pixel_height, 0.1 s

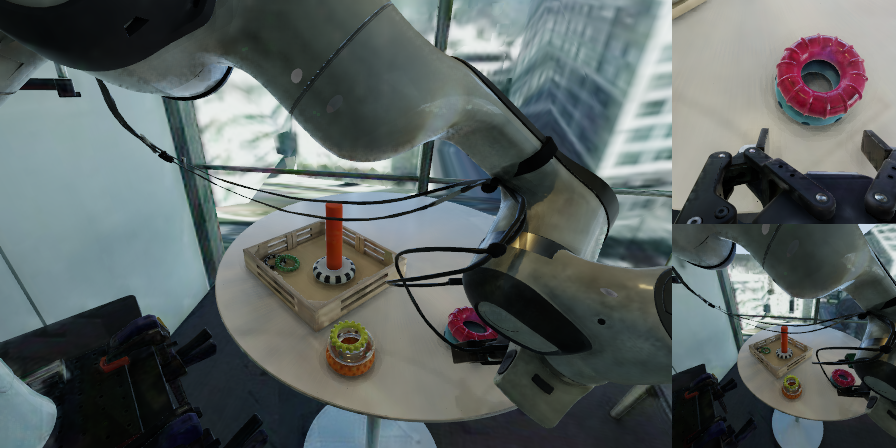R 250 440 367, -2 81 59, 100 0 3, 87. Camera 489, 0 47 88, 100 0 0

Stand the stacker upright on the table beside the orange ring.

R448325093502491502501
